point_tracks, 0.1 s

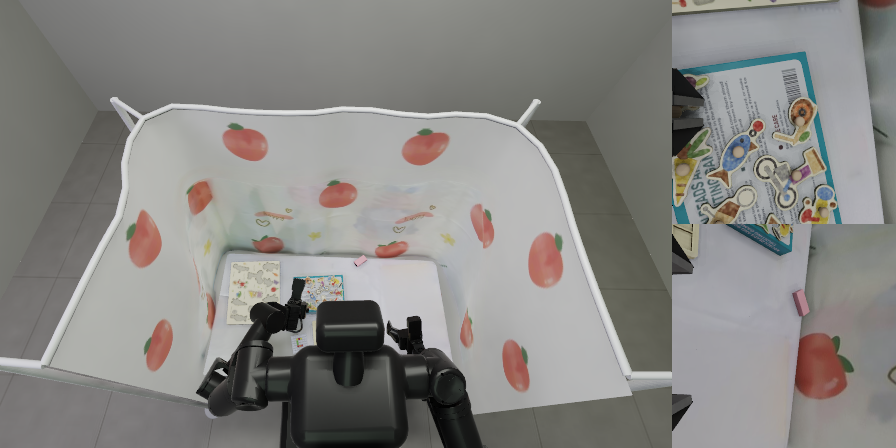R 248 374 1354, -14 -39 91, 99 -12 10, 86. L -145 335 1466, 8 3 100, 98 18 -9, 9. Camera 1499, 1 -51 -86
0: (411.0, 342.9, 1.244)
1: (387.2, 323.2, 1.348)
2: (413.9, 319.2, 1.359)
10: (295.6, 310.6, 1.346)
11: (304.6, 305.2, 1.465)
12: (297.8, 303.8, 1.467)

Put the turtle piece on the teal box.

0: (411.0, 342.9, 1.244)
1: (387.2, 323.2, 1.348)
2: (413.8, 319.2, 1.359)
10: (295.8, 311.3, 1.351)
11: (304.0, 305.7, 1.469)
12: (298.5, 304.6, 1.471)
